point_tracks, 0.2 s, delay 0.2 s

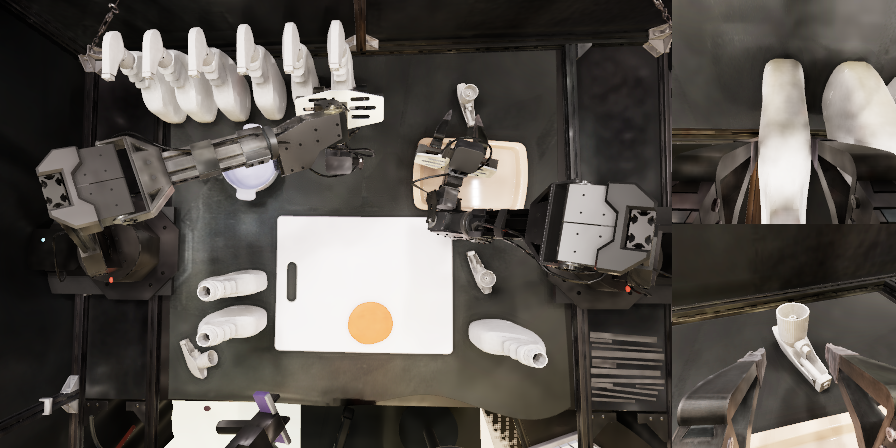R 249 -207 806, 23 -95 19, 97 22 -8, 47. L 12 -250 785, 6 -48 88, -100 1 7, 39. Camera 856, -7 -7 -100
0: (451.9, 175.5, 0.783)
1: (446.0, 115.0, 0.809)
2: (480.1, 121.9, 0.803)
10: (339.0, 107.0, 0.680)
11: (326.9, 93.4, 0.787)
12: (357.5, 92.3, 0.783)

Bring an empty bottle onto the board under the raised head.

0: (456.1, 156.3, 0.793)
1: (449.7, 96.8, 0.817)
2: (483.7, 103.4, 0.812)
10: (338.9, 108.4, 0.671)
11: (323.6, 94.5, 0.778)
12: (360.8, 93.2, 0.773)
